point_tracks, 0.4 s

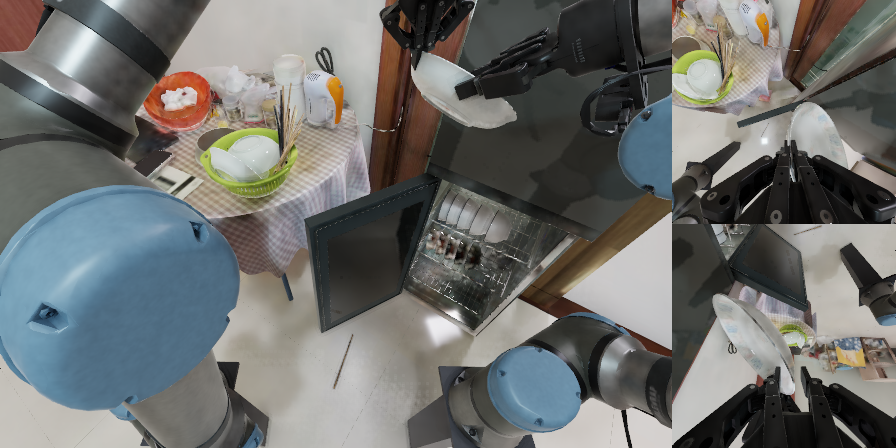R 191 -200 439, -63 3 77, -56 67 -49, 32. L 133 -264 492, 10 45 89, 98 -20 -1, 4. Camera 1273, 0 -63 -78
0: (572.6, 43.1, 0.346)
1: (475.6, 76.2, 0.452)
2: (463.0, 92.7, 0.426)
10: (432.2, -28.7, 0.385)
11: (426.2, 58.0, 0.492)
12: (411.2, 61.1, 0.492)

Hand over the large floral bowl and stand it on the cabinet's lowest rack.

0: (568.3, 47.0, 0.350)
1: (473.1, 78.7, 0.455)
2: (460.3, 95.3, 0.430)
10: (432.3, -28.5, 0.385)
11: (424.8, 58.4, 0.492)
12: (412.5, 60.9, 0.492)
